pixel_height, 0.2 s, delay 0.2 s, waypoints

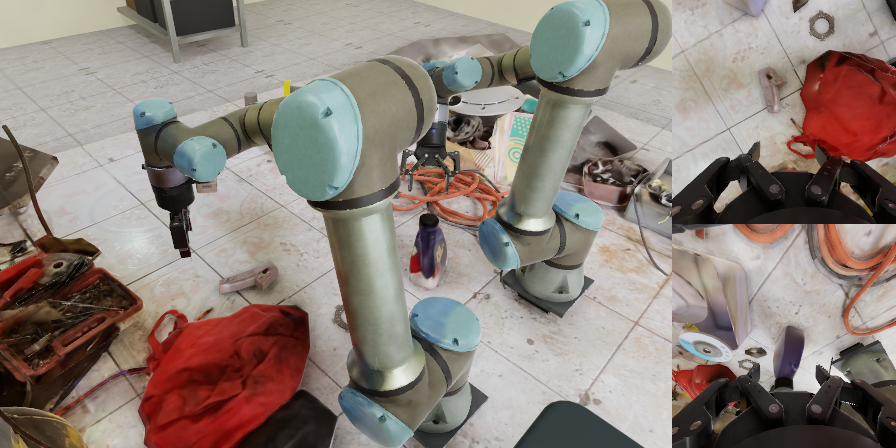R 242 695 1022, -4 82 -58, 100 0 -7, 87. L -323 687 801, 0 100 0, 23 0 -97, 87. Camera 884, 0 62 79, 100 -1 0

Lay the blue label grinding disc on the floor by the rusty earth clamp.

R389194174550456507500 L187243198500500500501
